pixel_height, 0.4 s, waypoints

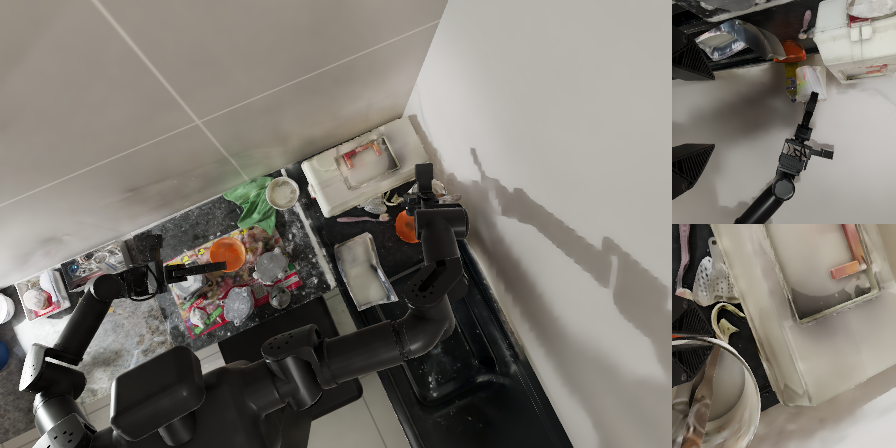R 241 1317 275, -2 93 37, 100 0 6, 7. L -342 1255 51, 99 3 17, 4 -100 -8, 54. Camera 1490, 0 99 14, 100 0 0

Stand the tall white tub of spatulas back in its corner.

R416186166501507500493 L222266235500500500501
